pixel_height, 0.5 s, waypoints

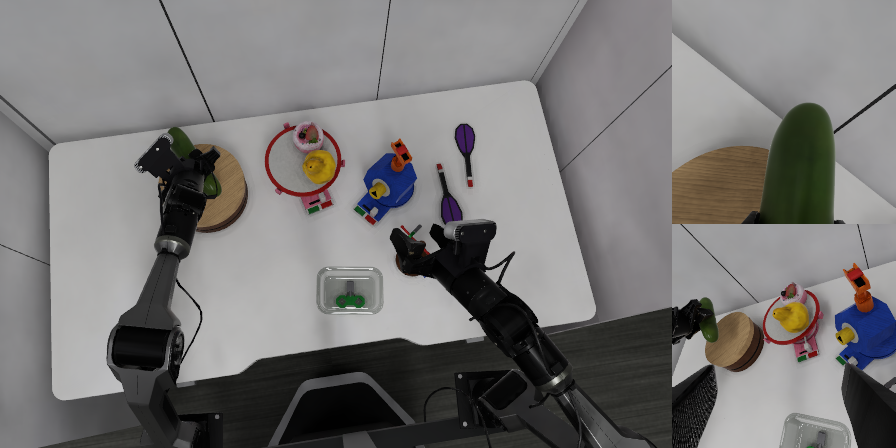R 133 899 234, -48 51 71, 84 50 22, 74. L -296 1084 434, -17 74 65, 77 -31 55, 38. Camera 1257, 0 96 27, 100 0 0

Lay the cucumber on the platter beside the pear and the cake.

R417234358500500500501 L275150163499552494490
